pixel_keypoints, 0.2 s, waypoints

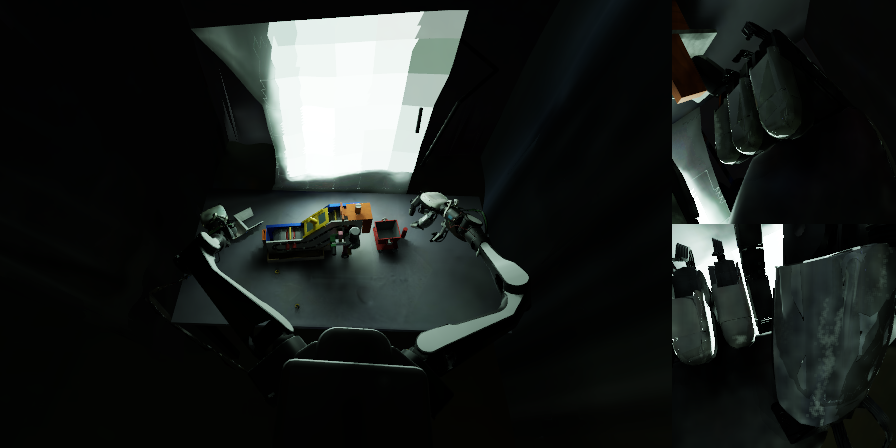R 287 -19 1301, -76 37 53, 4 84 -54, 34, tips 30 101 74, 32 42 79, 27 73 8, 43 70 -3, 56 69 -17. L -411 18 1369, 43 16 89, -61 -67 42, 15, tips 27 -89 78, 28 -47 79, 22 -72 16, 38 -71 6, 54 -70 -5. Camera 1221, 2 -54 -84

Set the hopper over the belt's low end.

R609474507579483507582505503t500499500i500501500r500500500 L373500500395504498397509502t500500500m500500500r500500500
